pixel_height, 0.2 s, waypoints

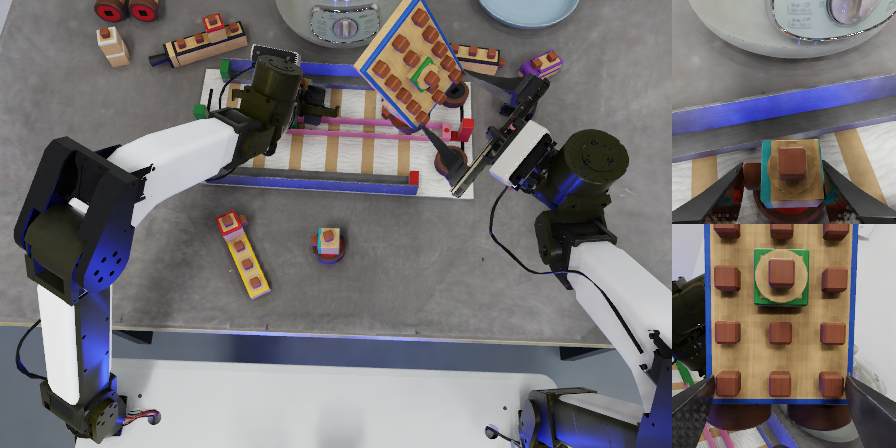R 132 559 368, -74 1 67, 61 -39 68, 77. L -70 747 516, 18 65 74, 97 0 -24, 43. Camera 795, -1 94 35, 100 1 0

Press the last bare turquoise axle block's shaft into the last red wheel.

R447104236500500500459 L298092046500500500457
